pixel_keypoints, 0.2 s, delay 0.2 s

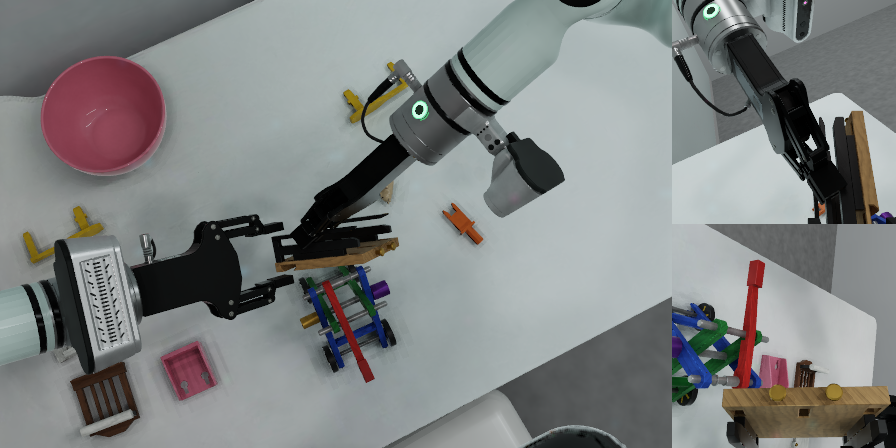R -27 10 742, -66 58 47, -46 18 -87, 6. L -61 30 754, 83 -21 51, 19 98 10, 44. Camera 949, 0 -23 -97

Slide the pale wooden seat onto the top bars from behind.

R561395500477513497466518503 L324592504449590503438500504
